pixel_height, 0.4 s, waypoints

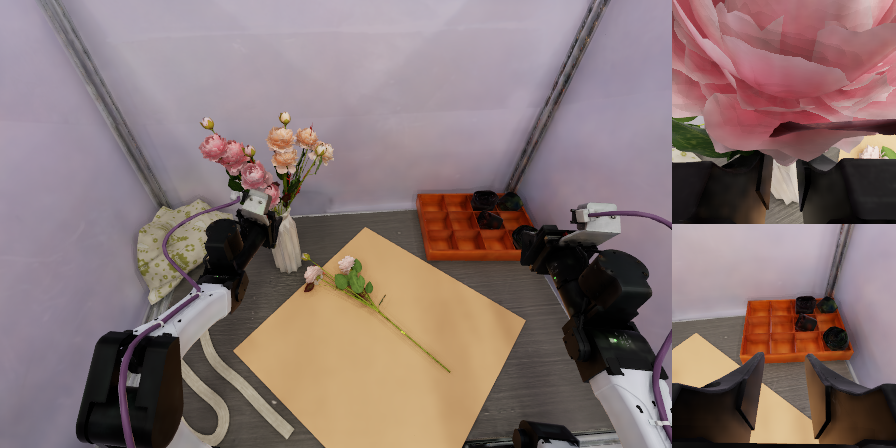R 379 492 422, 8 1 100, 100 0 -8, 40. L -168 571 567, 36 1 93, 93 11 -36, 20. Camera 831, -2 73 69, 100 3 0

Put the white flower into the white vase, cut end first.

R545232346501504500501 L280243206471485488507
